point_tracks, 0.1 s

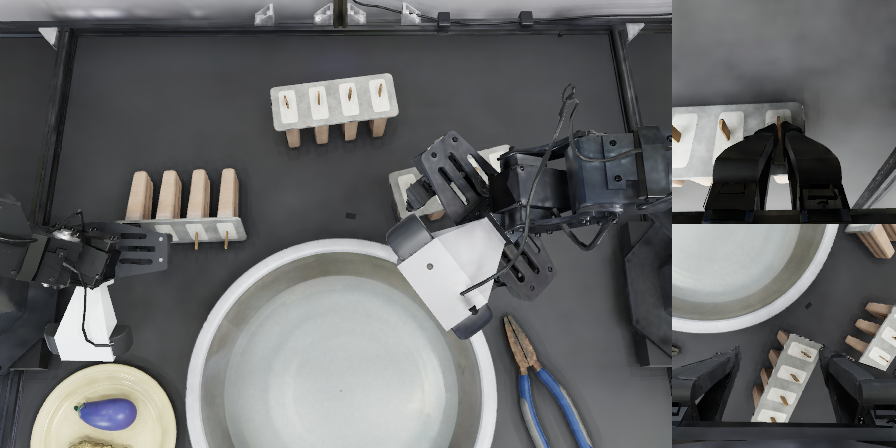R 95 9 577, -35 19 92, -61 -79 -6, 62. L -266 24 785, 1 -3 100, -100 -2 1, 2. Camera 795, -1 -30 -95
0: (512.7, 205.1, 0.467)
1: (460.4, 266.5, 0.579)
2: (409.8, 199.1, 0.574)
10: (94.8, 249.0, 0.665)
11: (124.4, 242.1, 0.785)
12: (141.4, 242.5, 0.785)

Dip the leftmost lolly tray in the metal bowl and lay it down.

0: (533.2, 234.7, 0.461)
1: (483.9, 283.2, 0.577)
2: (425.9, 222.4, 0.568)
10: (94.8, 246.6, 0.669)
11: (124.7, 239.7, 0.789)
12: (139.9, 239.9, 0.788)
